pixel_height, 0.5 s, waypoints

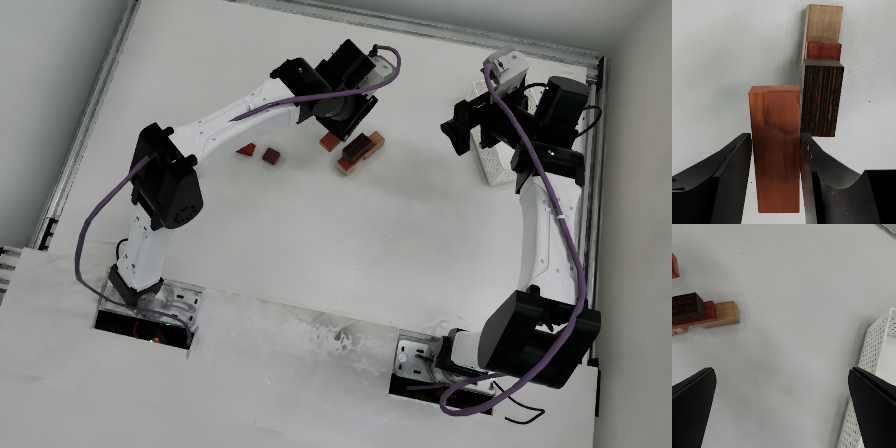R 236 764 414, -47 48 74, 85 2 53, 86. L 19 870 446, 33 88 34, 72 0 -69, 29. Camera 998, 0 96 27, 100 0 0

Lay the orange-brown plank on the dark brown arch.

R467114234500500500501 L359130128501505499484
